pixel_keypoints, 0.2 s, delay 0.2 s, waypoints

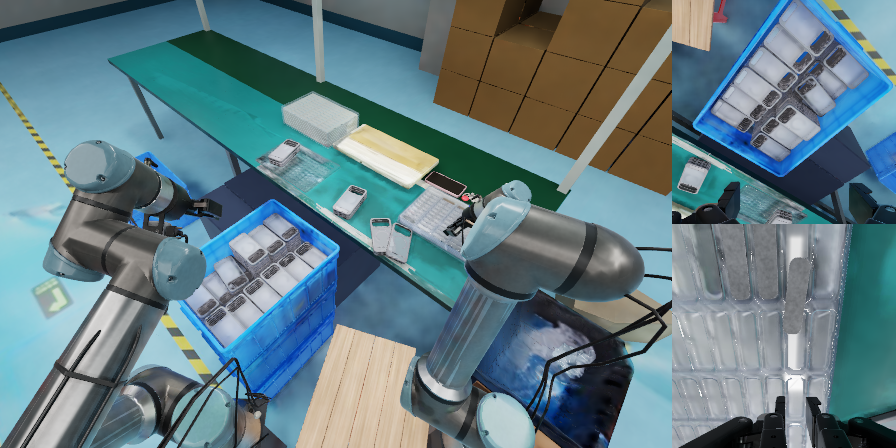R 408 22 1147, -30 35 89, -69 56 -46, 21. L -321 -19 741, 3 20 98, -100 -2 4, 88. Camera 960, -1 -65 -76

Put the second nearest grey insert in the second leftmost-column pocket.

R661516460638522468630533465
